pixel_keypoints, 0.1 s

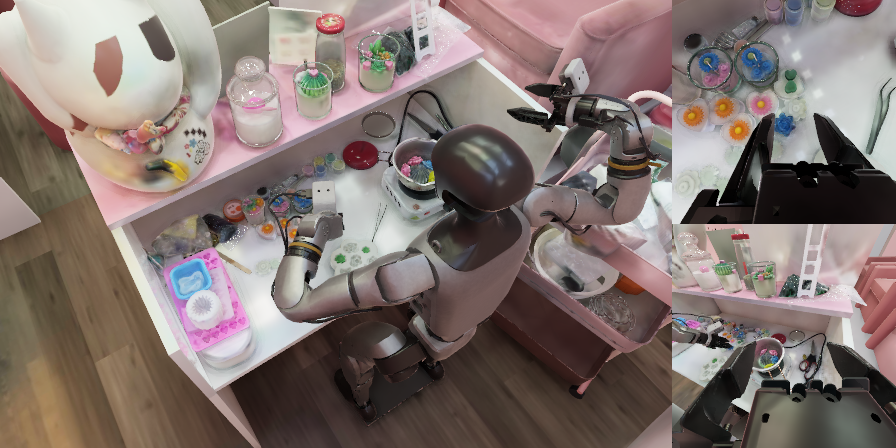R 367 -244 956, -78 -30 55, 59 -65 48, 82. L -27 -9 1136, -7 -8 99, 100 -7 6, 42. Camera 1005, 1 -54 -84

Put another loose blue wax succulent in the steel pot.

R749331500674337500695296500 L492504498503496499473501497
